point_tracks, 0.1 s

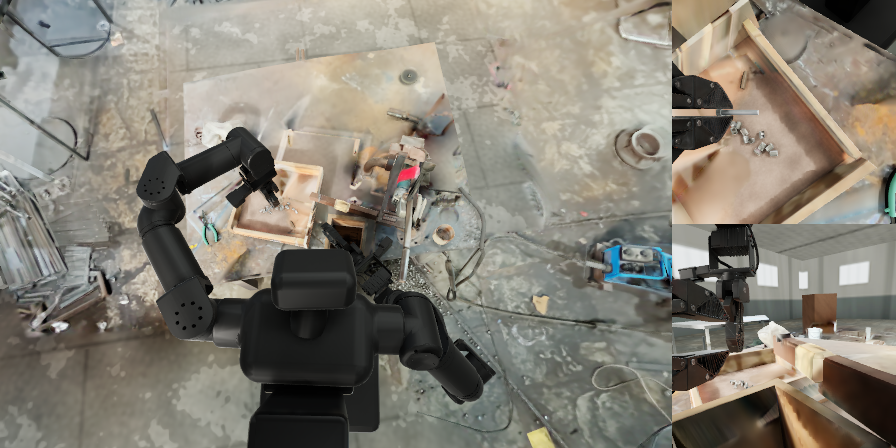R -33 19 1102, -65 -65 40, 11 44 89, 32. L -229 -76 1196, 4 38 92, -67 -68 31, 9. Camera 1254, 1 -30 -95
0: (349.9, 253.8, 1.054)
1: (325.2, 226.2, 1.078)
2: (327.4, 232.8, 1.125)
10: (266.0, 187.7, 1.085)
11: (271.5, 200.9, 1.200)
12: (276.3, 206.1, 1.191)

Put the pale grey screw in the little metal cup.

0: (345.2, 251.2, 1.057)
1: (320.5, 223.9, 1.082)
2: (323.1, 230.7, 1.129)
10: (266.1, 186.4, 1.085)
11: (272.6, 201.1, 1.198)
12: (276.5, 204.0, 1.192)
